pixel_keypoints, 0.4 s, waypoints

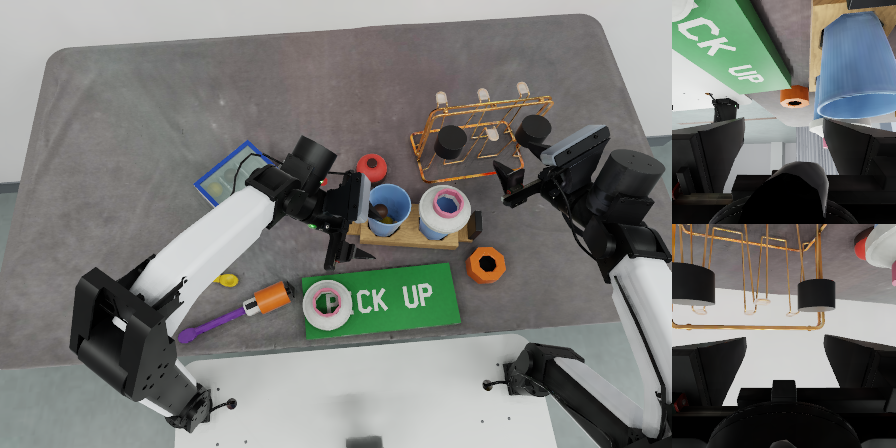R 303 -114 678, -40 -60 70, -90 41 -16, 70. L 63 21 694, 76 37 54, 20 -92 34, 69. Camera 796, -1 -35 -94

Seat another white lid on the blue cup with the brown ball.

R735457500701383501655416499 L417553511480566509461632514
